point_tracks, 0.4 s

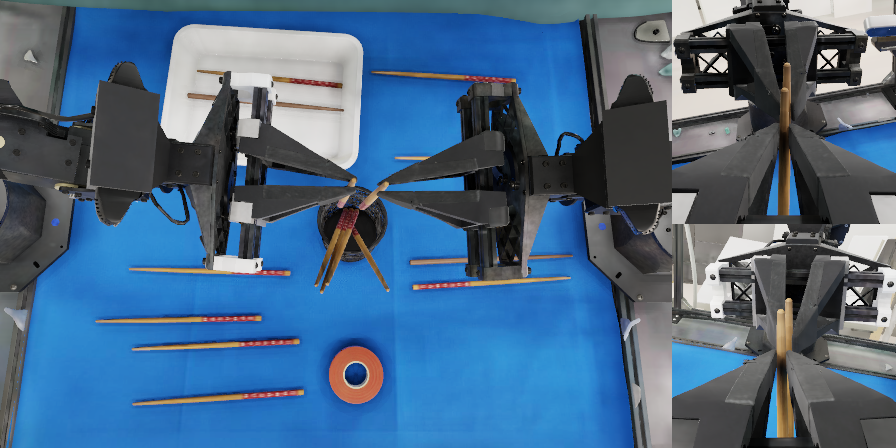R 45 -29 356, -100 4 -2, -4 -100 3, 4. L 5 -32 357, 100 8 2, -8 100 -4, 3. Camera 665, 2 -21 -98
0: (540.7, 182.1, 0.358)
1: (393.1, 202.9, 0.356)
2: (391.7, 173.6, 0.357)
10: (192.1, 171.9, 0.355)
11: (340.8, 198.3, 0.356)
12: (343.1, 169.7, 0.357)

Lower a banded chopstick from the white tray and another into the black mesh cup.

0: (523.3, 197.0, 0.391)
1: (387.9, 216.1, 0.389)
2: (386.6, 193.3, 0.388)
10: (204.3, 188.8, 0.388)
11: (340.2, 212.7, 0.390)
12: (342.3, 190.0, 0.390)
